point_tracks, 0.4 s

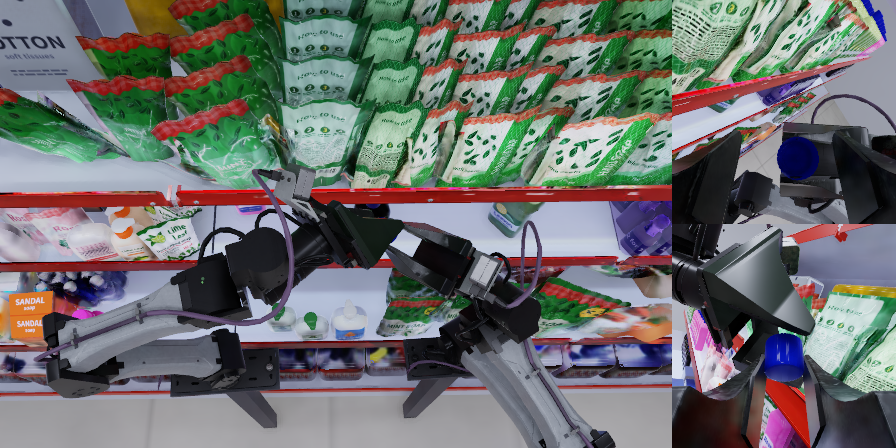R 76 14 831, -75 -42 -51, 47 -88 4, 29. L 59 -7 829, 74 -61 28, 48 19 -86, 74. Camera 1178, 0 -42 -91
0: (445.0, 266.6, 0.893)
1: (381.4, 249.2, 0.830)
2: (397.9, 218.4, 0.832)
10: (314.0, 273.3, 0.795)
11: (396.9, 225.4, 0.788)
12: (360.7, 213.3, 0.869)

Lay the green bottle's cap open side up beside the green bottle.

0: (444.6, 266.0, 0.894)
1: (385.7, 239.3, 0.833)
2: (392.4, 226.8, 0.834)
10: (313.3, 274.4, 0.795)
11: (389.4, 225.6, 0.804)
12: (368.9, 217.9, 0.851)
